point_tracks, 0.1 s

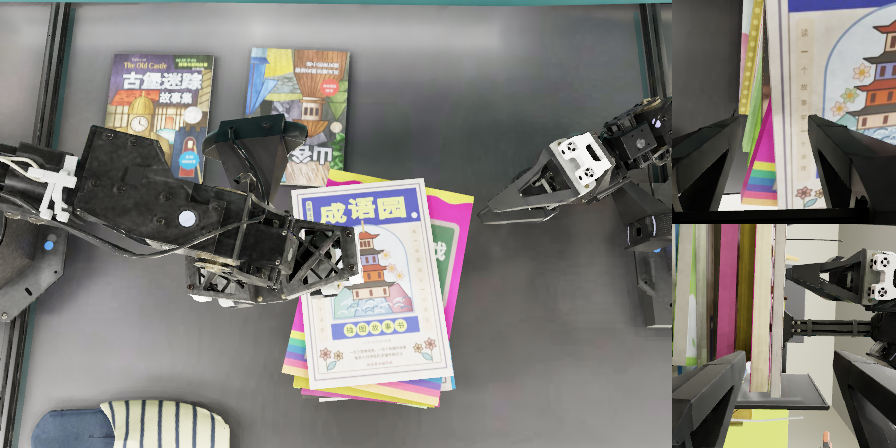R 175 -15 655, -87 47 -12, 1 -22 -98, 48. L -41 55 614, 16 24 96, 98 -13 -13, 36. Camera 809, -2 -25 -97
0: (592.2, 158.4, 0.669)
1: (491.2, 217.4, 0.688)
2: (508.8, 201.7, 0.622)
10: (262.2, 257.0, 0.499)
11: (322.6, 276.0, 0.610)
12: (267.9, 282.4, 0.618)

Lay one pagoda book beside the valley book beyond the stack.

0: (588.4, 169.6, 0.676)
1: (490.0, 230.2, 0.694)
2: (505.2, 214.0, 0.629)
10: (261.2, 262.4, 0.500)
11: (321.4, 280.0, 0.612)
12: (267.3, 286.9, 0.619)
